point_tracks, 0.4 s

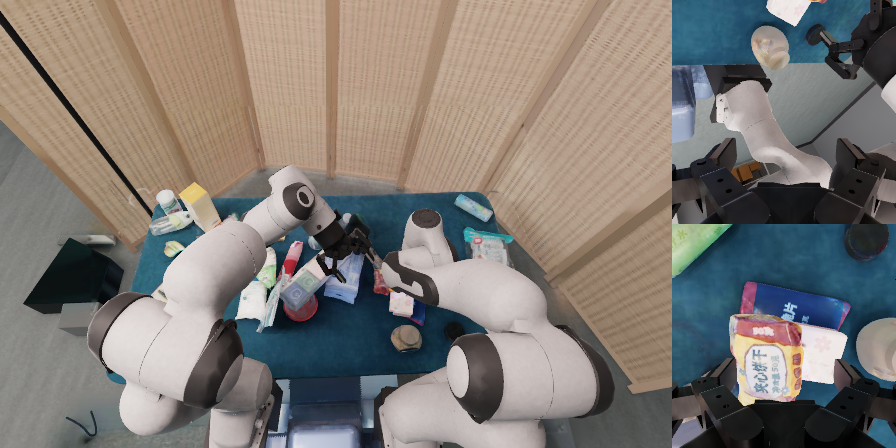R 238 167 1137, 6 55 83, 1 83 -55, 85. L 59 125 953, 59 77 23, 80 -57 -16, 85. Camera 1210, 2 -54 -84
0: (415.5, 258.6, 1.037)
1: (408.8, 261.8, 1.166)
2: (412.9, 291.8, 1.108)
10: (331.0, 236.4, 0.926)
11: (374.1, 259.8, 0.945)
12: (342.1, 281.5, 0.962)

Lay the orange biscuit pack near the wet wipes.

0: (387.5, 251.8, 1.062)
1: (385.3, 256.3, 1.190)
2: (387.7, 285.3, 1.130)
10: (303.1, 215.3, 0.912)
11: (337.9, 252.3, 0.924)
12: (304.5, 258.4, 0.973)
